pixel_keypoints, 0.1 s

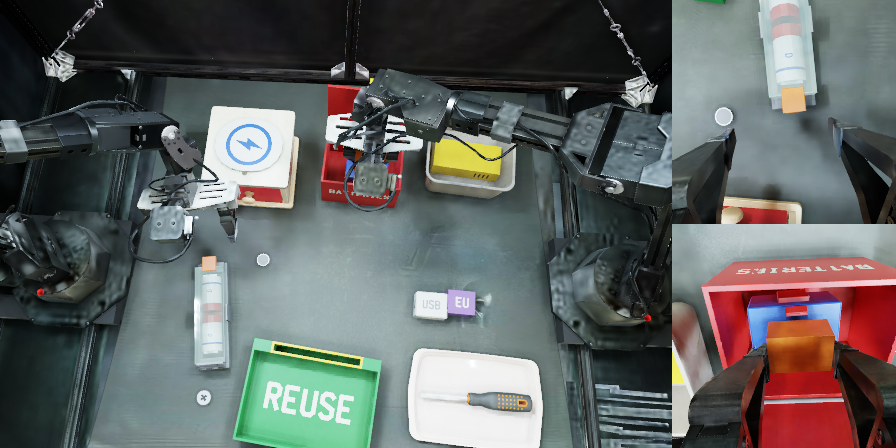R 56 -115 896, -2 30 95, -99 -11 1, 43. L -213 26 857, 10 72 68, -100 7 6, 71. Camera 923, 1 -30 -95

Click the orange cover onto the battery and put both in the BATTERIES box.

R540358515548408513520403514 L354441520343531508399525514
